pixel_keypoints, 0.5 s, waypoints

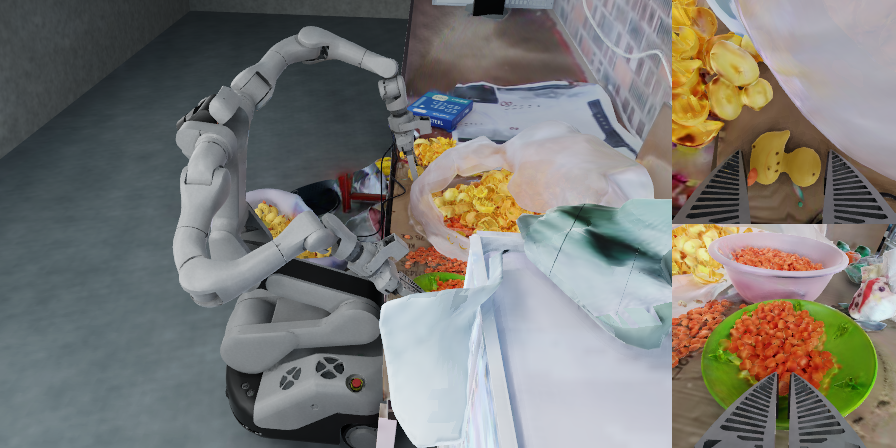R 235 199 1553, 77 53 36, 7 49 -87, 13. L 291 -190 2163, 30 80 52, -9 56 -82, 96. Camera 1102, 0 -83 -56

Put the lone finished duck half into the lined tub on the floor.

R573549478607580476609588480 L571380500579433503579413497
